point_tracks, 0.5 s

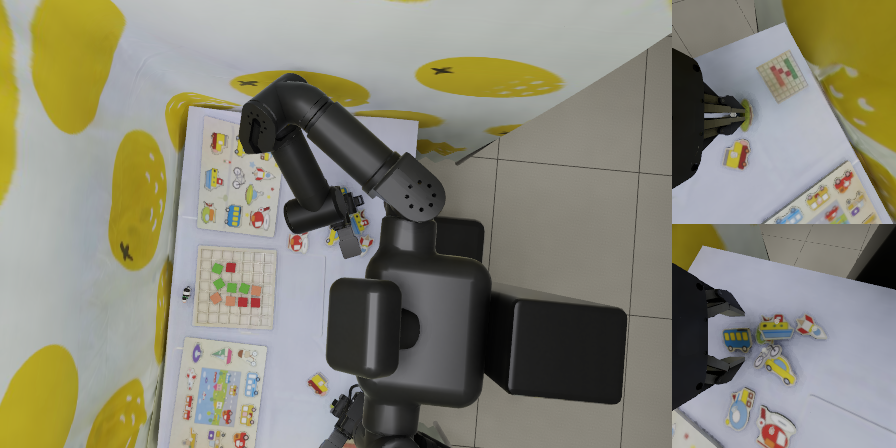R 24 -50 1430, 14 -7 99, -94 30 15, 65. L 18 492 1397, -15 27 95, -81 -58 3, 7. Camera 1473, 0 -5 -100
0: (338.9, 207.0, 1.311)
1: (359.7, 200.6, 1.423)
2: (329.9, 210.1, 1.436)
10: (350.9, 413.3, 1.283)
11: (338.5, 407.0, 1.398)
12: (346.8, 413.0, 1.397)

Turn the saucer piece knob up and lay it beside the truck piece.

0: (329.1, 211.0, 1.333)
1: (356.3, 201.8, 1.433)
2: (328.5, 211.7, 1.460)
10: (351.2, 410.3, 1.302)
11: (339.6, 405.4, 1.416)
12: (345.6, 409.8, 1.415)
